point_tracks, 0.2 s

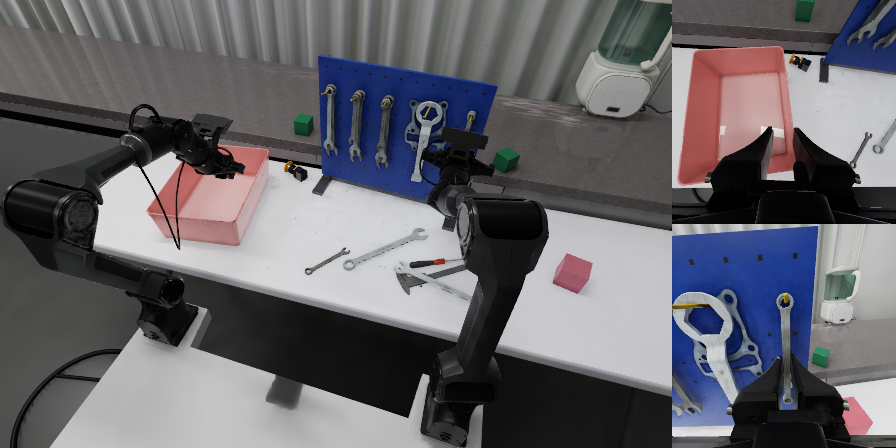R 296 -181 899, 38 -61 69, 92 29 -26, 8. L -263 -123 908, 18 18 97, 95 22 -22, 26. Camera 765, 0 -70 -72
0: (453.4, 173.3, 0.815)
1: (456.1, 145.3, 0.902)
2: (468.3, 148.1, 0.895)
10: (198.5, 153.7, 0.792)
11: (233.6, 173.8, 0.903)
12: (216.4, 170.1, 0.913)

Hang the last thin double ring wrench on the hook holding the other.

0: (453.3, 173.6, 0.816)
1: (457.9, 145.9, 0.901)
2: (466.5, 147.9, 0.896)
10: (198.4, 153.7, 0.792)
11: (233.6, 173.8, 0.903)
12: (216.3, 170.0, 0.913)
